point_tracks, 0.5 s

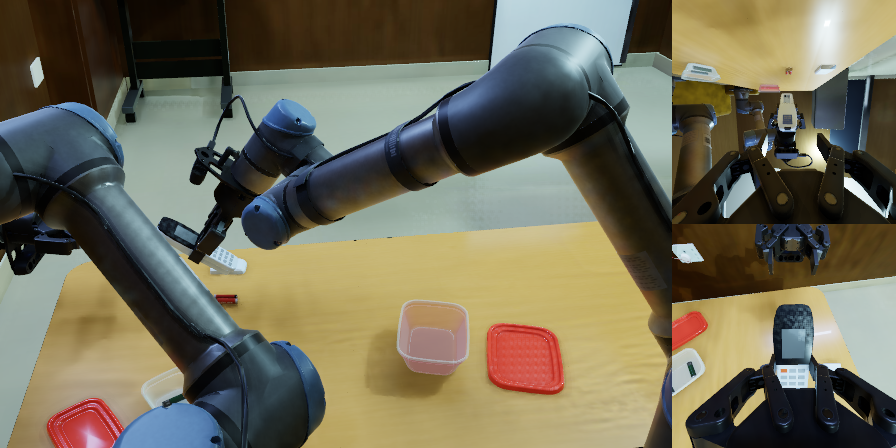R -244 44 1202, -58 69 44, 3 -52 85, 49. L -405 12 1193, 99 10 2, 3 -51 86, 74. Camera 775, 0 -86 -51
0: (233.6, 201.4, 1.150)
1: (195.0, 259.7, 1.173)
2: (202.9, 238.2, 1.232)
10: (38.8, 223.9, 1.191)
11: (115.4, 217.3, 1.234)
12: (98.0, 244.8, 1.153)

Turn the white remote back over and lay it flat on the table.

0: (233.4, 201.1, 1.149)
1: (197.1, 252.9, 1.190)
2: (200.5, 243.9, 1.214)
10: (62.9, 227.2, 1.191)
11: (138.6, 220.4, 1.234)
12: (122.8, 248.3, 1.152)
